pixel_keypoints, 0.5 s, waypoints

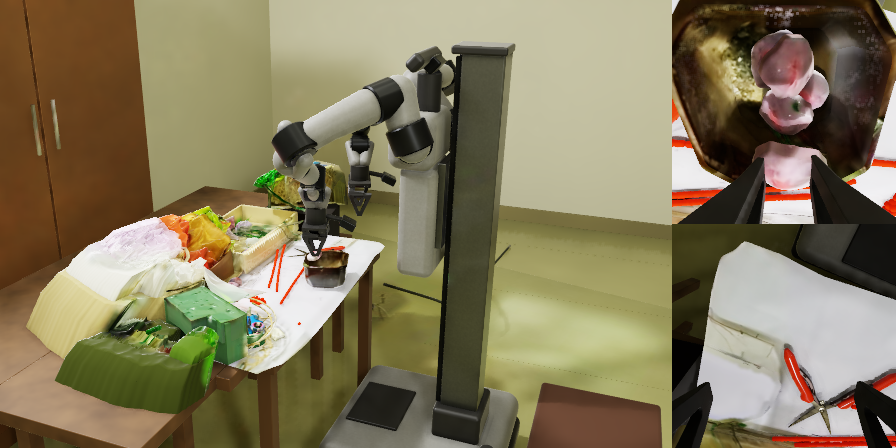R 70 -51 2162, 0 94 34, -1 34 -94, 89. L -55 79 1956, -1 94 34, -10 34 -94, 26. Camera 831, 0 -94 -34

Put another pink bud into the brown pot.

R524418500523466502523485498 L480499507479566504482554510
